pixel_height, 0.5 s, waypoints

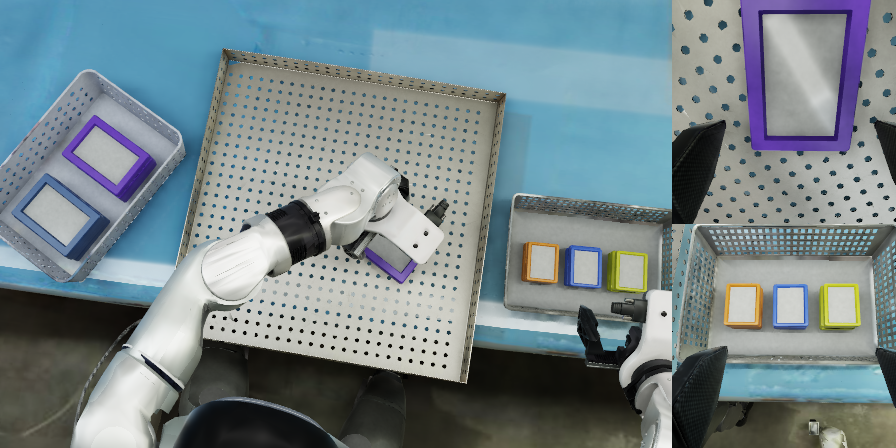R 330 827 54, 4 78 62, 100 3 -9, 85. L 58 922 174, 11 99 -8, -63 1 -78, 84. Camera 966, 0 98 19, 100 0 0

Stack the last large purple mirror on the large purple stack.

R621316140500500500501 L375230017499500501501
